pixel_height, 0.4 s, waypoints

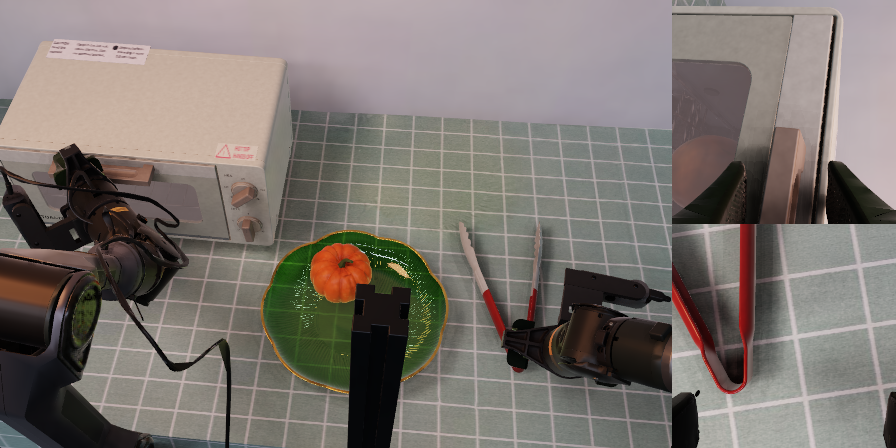R 268 846 411, 10 92 37, 97 -1 -24, 72. L -334 739 613, -57 22 79, -13 -97 18, 32. Camera 926, 0 81 58, 100 0 0

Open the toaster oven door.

R556355080500500500499 L072172185499502500485
